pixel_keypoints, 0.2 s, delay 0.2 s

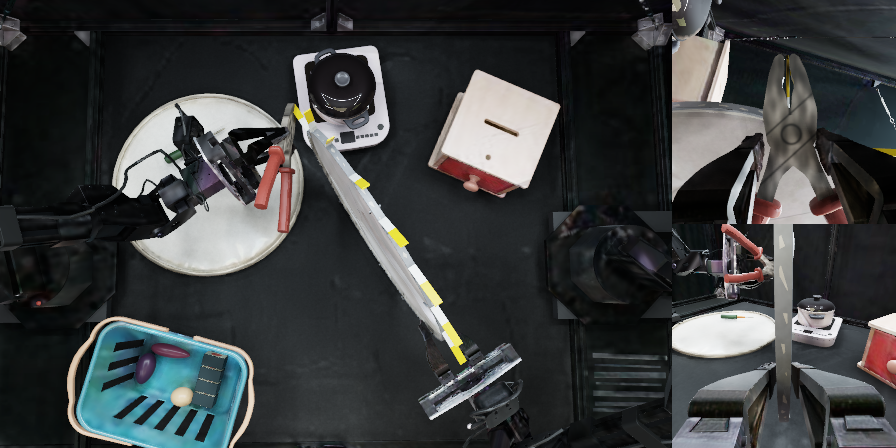R 137 145 700, -53 -82 22, 84 -54 4, 10. L -76 -115 675, 85 -52 5, -17 -35 -92, 32. Camera 857, 1 -9 -100

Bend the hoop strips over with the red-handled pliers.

R642758500588654501599643500 L374443501445371521449381479
